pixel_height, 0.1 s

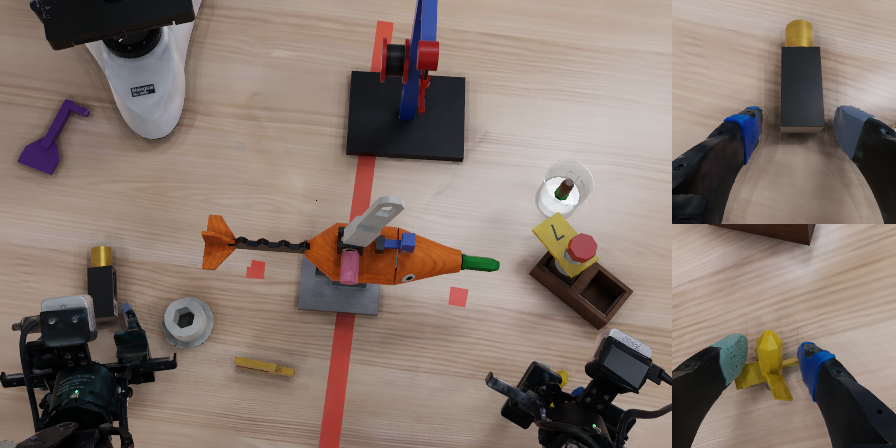R 220 876 125, 13 84 53, 87 16 -46, 36. L -244 896 199, -10 59 80, 99 0 12, 47. Camera 910, 0 95 32, 100 0 0

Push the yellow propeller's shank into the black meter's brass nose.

R558382034501499500501 L103313014501500500501
